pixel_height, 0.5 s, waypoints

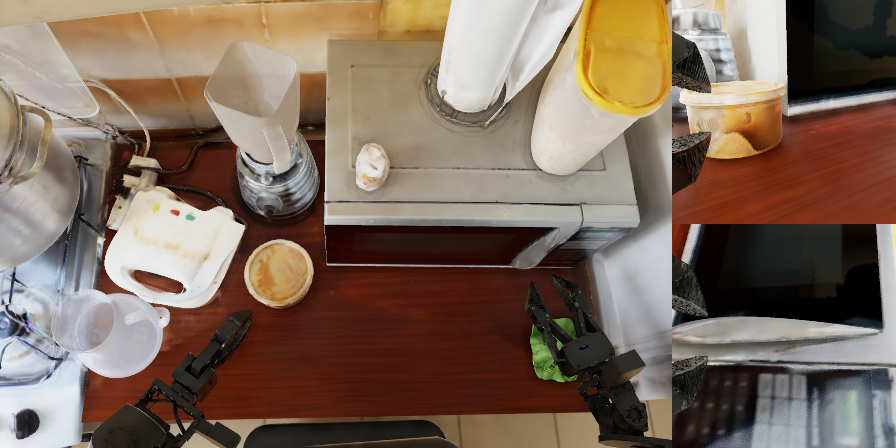R 375 980 228, -32 17 93, 95 0 33, 35. L -165 1018 172, 55 25 80, -14 97 -21, 34. Camera 1084, 0 94 33, 100 0 0

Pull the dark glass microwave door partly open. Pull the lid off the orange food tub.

R532266100500500500465 L257302070501500500466
